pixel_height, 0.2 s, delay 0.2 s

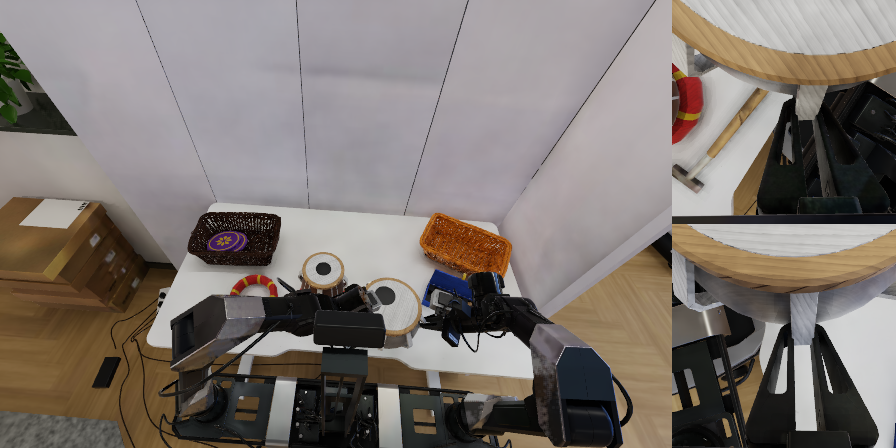R 249 745 305, -65 72 22, 34 1 94, 12. L 69 746 288, 45 86 23, 47 -1 -88, 12. Camera 928, 2 76 65, 100 -2 0

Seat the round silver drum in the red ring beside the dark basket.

R404332217502500501488 L328335218501504501488
